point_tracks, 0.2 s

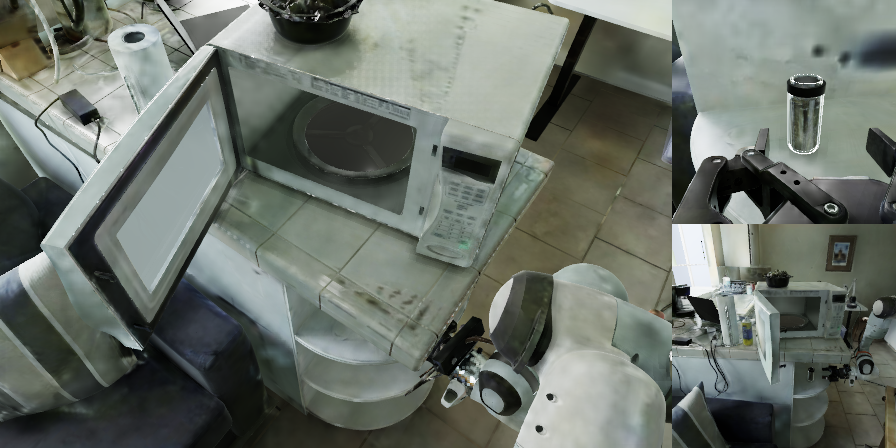R 150 221 1105, -69 -45 57, 72 -54 44, 85. Camera 1073, 0 -62 -79
0: (444.1, 351.8, 1.036)
1: (385.9, 335.1, 1.082)
2: (416.2, 306.2, 1.128)

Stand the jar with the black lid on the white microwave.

0: (428.6, 344.9, 1.058)
1: (372.6, 327.4, 1.105)
2: (403.6, 299.9, 1.149)
